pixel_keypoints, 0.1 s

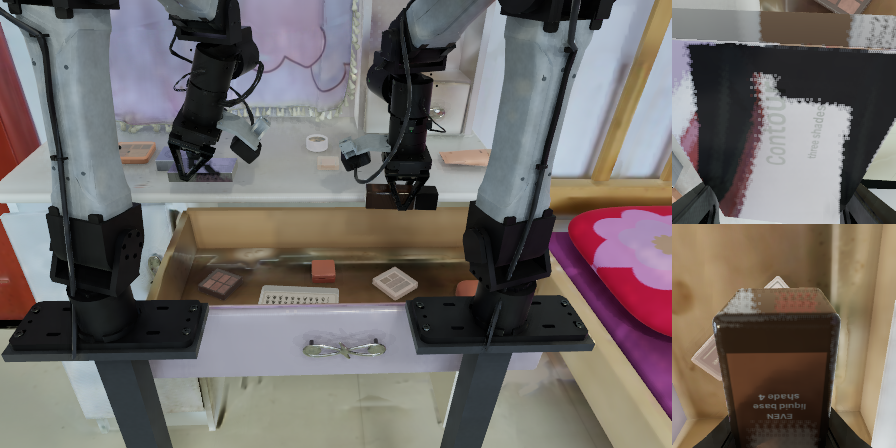R 106 -43 770, -2 84 54, 1 -54 84, 31. L -236 -99 770, -36 74 56, 3 61 -79, 59. Camera 413, 3 -84 -55

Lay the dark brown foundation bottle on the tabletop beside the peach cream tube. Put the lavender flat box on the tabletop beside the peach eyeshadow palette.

R573334528567446532565429520 L353292509333407508344379499
